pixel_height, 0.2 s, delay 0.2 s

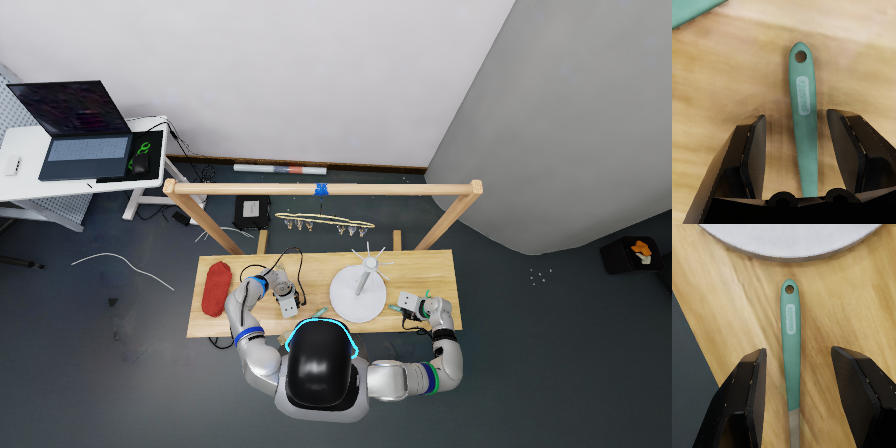R 253 1107 124, -39 91 14, 35 1 94, 39. L -150 1143 145, 11 95 -31, -95 1 -32, 38. Camera 1161, 1 93 37, 100 -1 0

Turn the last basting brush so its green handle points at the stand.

R406308054500500500501 L290305013499500501462
